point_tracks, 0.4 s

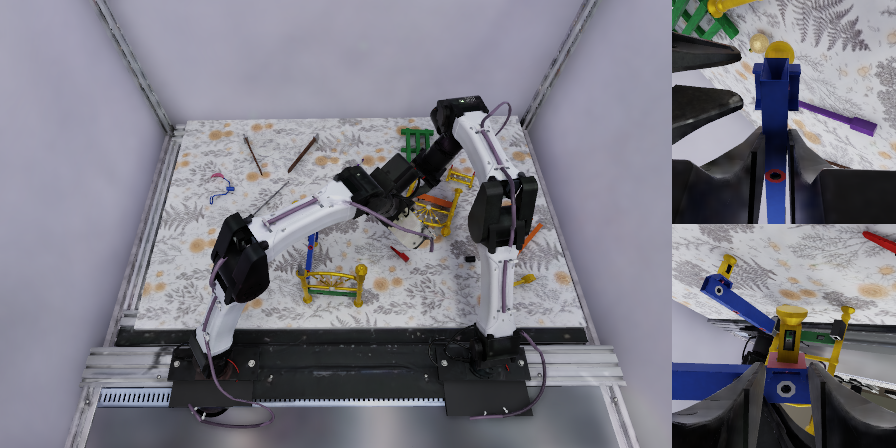R 167 -75 959, -48 59 66, 74 67 -7, 29. L 118 -59 937, 37 8 92, -65 74 20, 13. Camera 949, -2 -51 -86
0: (435.5, 159.5, 0.880)
1: (396.6, 186.9, 0.961)
2: (411.4, 200.1, 0.957)
10: (370.6, 191.2, 0.826)
11: (380.7, 204.4, 0.941)
12: (390.0, 194.1, 0.934)

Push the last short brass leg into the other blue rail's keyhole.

0: (454.0, 161.7, 0.855)
1: (414.1, 189.1, 0.941)
2: (430.0, 202.3, 0.938)
10: (362.9, 195.8, 0.822)
11: (374.5, 208.9, 0.934)
12: (377.7, 201.1, 0.934)
